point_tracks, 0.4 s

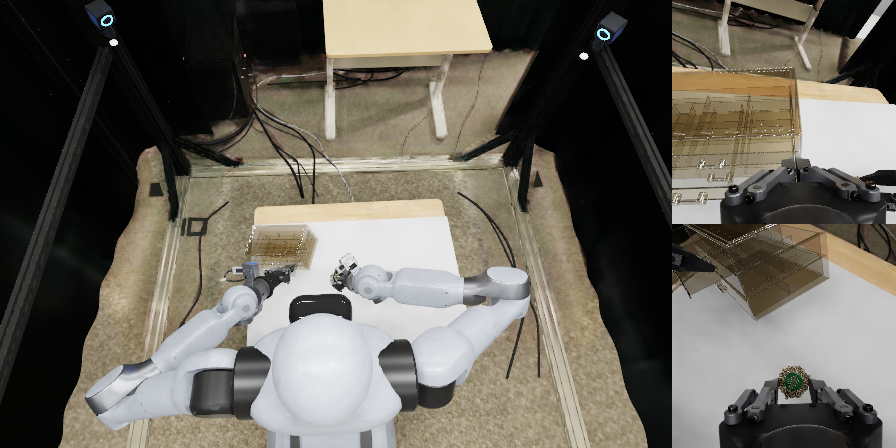R -1 188 1388, -34 7 94, 75 -59 32, 33. L -143 140 1343, 42 -27 87, 90 -1 -44, 2. Camera 1429, 0 -47 -88
0: (348.2, 279.7, 1.275)
1: (329.9, 282.5, 1.380)
2: (341.3, 272.9, 1.396)
10: (274.2, 279.0, 1.239)
11: (296.7, 265.4, 1.338)
12: (291.2, 265.2, 1.348)

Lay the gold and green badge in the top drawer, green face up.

0: (348.3, 279.7, 1.276)
1: (331.3, 281.5, 1.382)
2: (340.2, 273.9, 1.395)
10: (290.3, 288.1, 1.266)
11: (307.0, 273.3, 1.372)
12: (301.7, 272.6, 1.377)
